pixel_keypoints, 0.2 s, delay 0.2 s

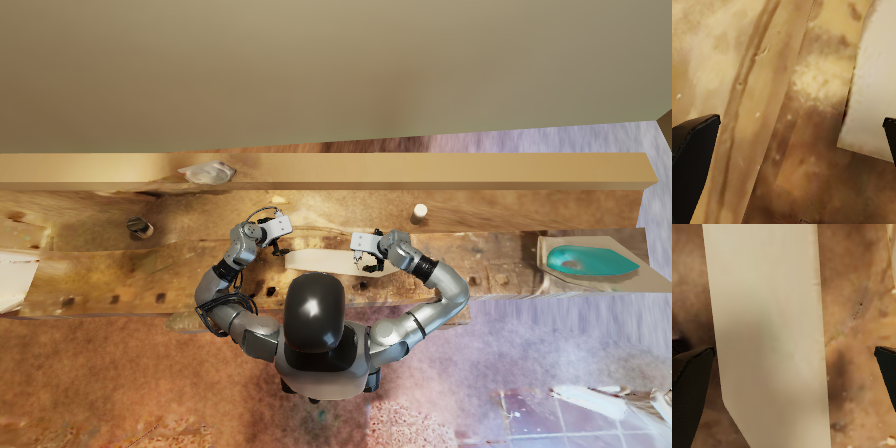R 92 91 1030, -37 27 89, 19 -91 36, 81. L -154 41 1048, 49 9 87, 31 91 -27, 81. Camera 1045, -1 -37 -93

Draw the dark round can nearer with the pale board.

R547534502526578497529524503 L439520495467560485465507494
